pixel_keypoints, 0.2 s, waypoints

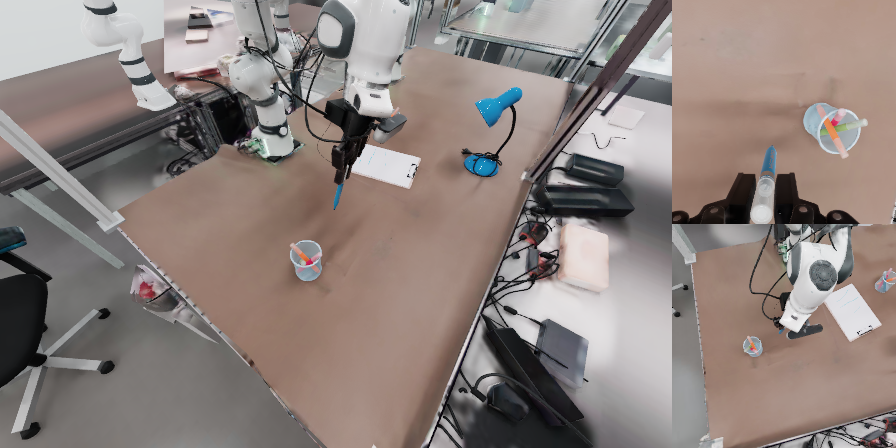R 18 -127 652, -20 70 68, -52 52 -68, 15. Camera 699, 0 -62 -78

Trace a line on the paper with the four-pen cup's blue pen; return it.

R505390438497452440493458454
